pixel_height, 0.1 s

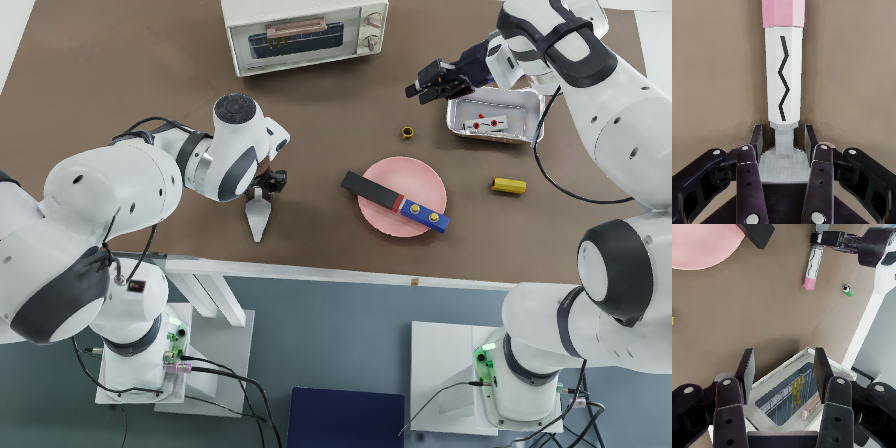R 179 894 649, -74 67 -1, -65 -73 -21, 49. L -153 1106 530, 0 100 1, 100 0 2, 42. Camera 1111, 2 92 38, 100 -2 0

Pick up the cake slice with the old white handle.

R418095217500500500501 L258194008500500500501
